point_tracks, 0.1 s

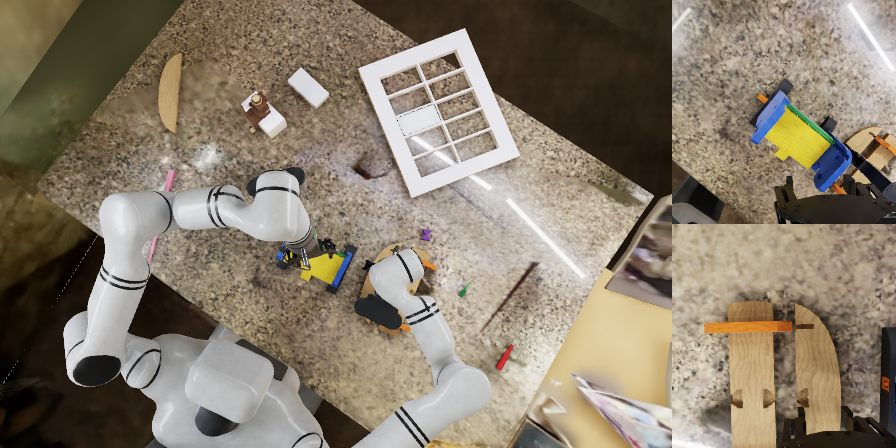R 105 117 1127, -1 11 99, -91 -40 4, 43. L -45 67 938, 10 30 95, 97 -26 -2, 61. Camera 1163, 1 -11 -99
0: (384.9, 272.1, 1.008)
1: (391.2, 277.6, 1.126)
2: (367.5, 267.1, 1.128)
10: (303.8, 241.6, 0.824)
11: (333.2, 252.3, 0.937)
12: (294.3, 262.5, 0.939)

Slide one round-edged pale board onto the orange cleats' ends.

0: (377.2, 271.6, 1.008)
1: (379.1, 274.9, 1.127)
2: (365.7, 269.0, 1.128)
10: (303.9, 241.6, 0.824)
11: (333.4, 252.2, 0.937)
12: (294.1, 262.6, 0.939)
